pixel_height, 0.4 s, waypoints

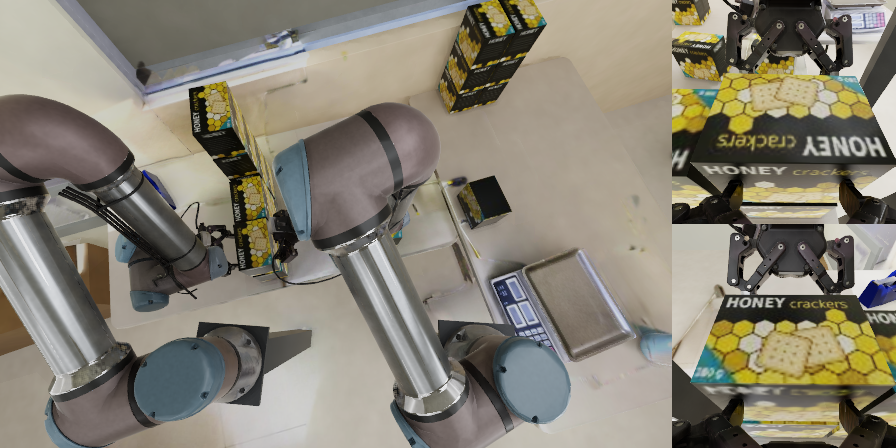R -233 959 232, -62 77 -14, -21 0 98, 88. L -337 959 209, 62 77 13, 20 -1 -98, 88. Camera 1175, -4 96 29, 100 4 0

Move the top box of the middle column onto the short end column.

R273244209500499501500 L243251208500500499500
